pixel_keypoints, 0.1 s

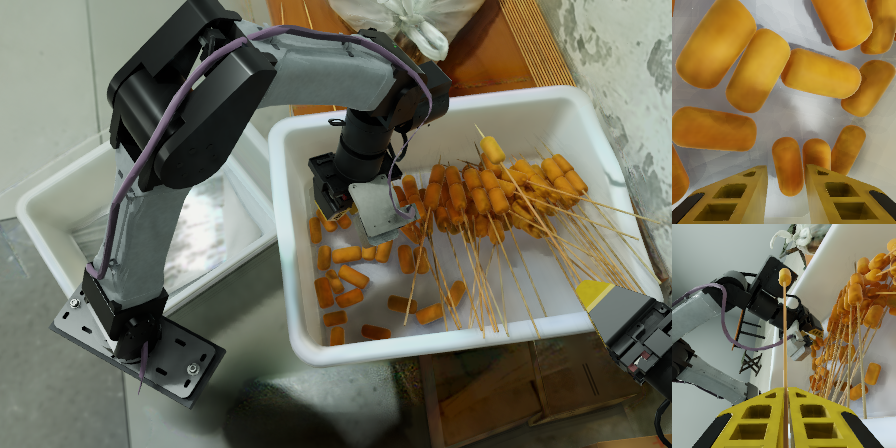R 249 68 638, -61 -62 49, 40 29 87, 2. L 10 -20 871, -17 58 80, -87 30 -40, 22. Camera 802, 0 -43 -90

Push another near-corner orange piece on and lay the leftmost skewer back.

R856737500751600503752606497 L526389503497483504521472502
